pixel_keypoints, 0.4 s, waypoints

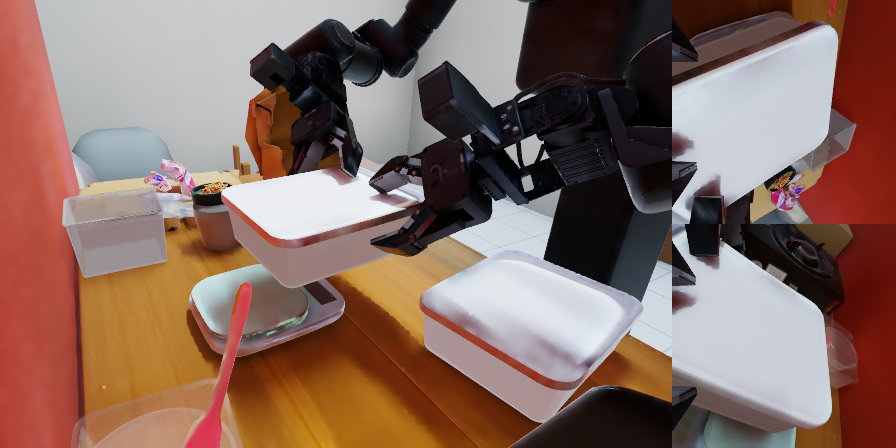R -14 -54 576, 6 85 -53, -77 38 51, 75. L 51 -10 491, -75 32 57, 2 -86 50, 74. Camera 341, 2 -91 -41

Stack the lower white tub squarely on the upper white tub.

R552353476598425476540471468 L744431494626441489638541497
